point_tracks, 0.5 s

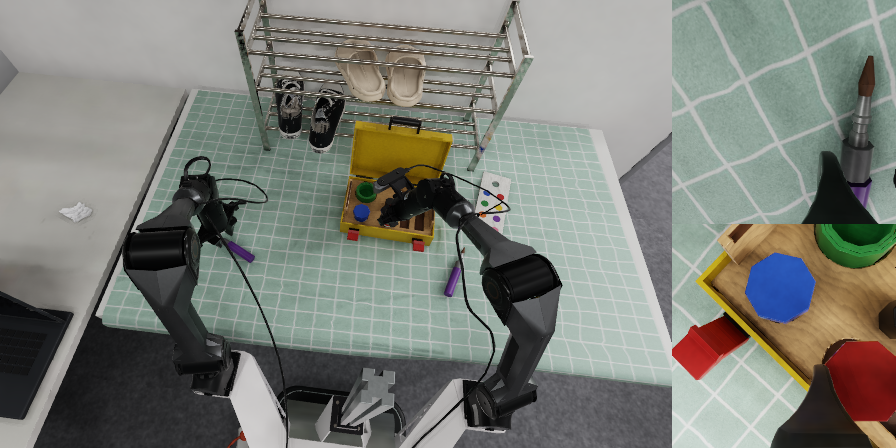R 141 -25 970, -28 20 94, 81 -47 34, 41. L -297 35 984, -3 51 86, 55 -71 45, 37. Camera 910, 3 -50 -87
0: (412.6, 202.9, 0.857)
1: (381.6, 219.9, 0.959)
2: (399.7, 209.0, 0.980)
10: (211.2, 212.8, 0.881)
11: (230.0, 229.8, 0.997)
12: (215.3, 245.4, 0.971)

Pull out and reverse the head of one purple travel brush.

0: (410.6, 204.3, 0.868)
1: (387.0, 218.3, 0.977)
2: (392.8, 214.8, 0.984)
10: (213.5, 217.6, 0.897)
11: (231.4, 233.5, 1.013)
12: (217.5, 248.8, 0.988)
